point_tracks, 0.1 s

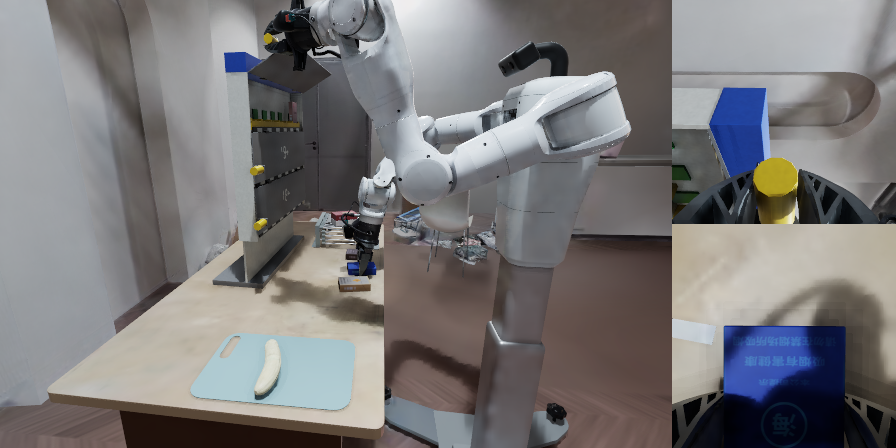R 84 140 1105, -17 95 26, -4 -27 96, 55. L -146 -410 770, -77 -17 62, 0 -96 -26, 20. Camera 447, 0 -96 -27
0: (369.8, 232.4, 1.074)
1: (363.7, 272.4, 1.069)
2: (361.1, 263.4, 1.141)
10: (309.4, 30.9, 0.696)
11: (270.3, 30.6, 0.765)
12: (271.3, 50.4, 0.775)

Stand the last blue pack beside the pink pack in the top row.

0: (369.4, 223.8, 1.071)
1: (362.7, 263.4, 1.070)
2: (359.4, 255.3, 1.135)
10: (309.4, 31.0, 0.696)
11: (270.4, 31.7, 0.765)
12: (271.3, 49.4, 0.775)
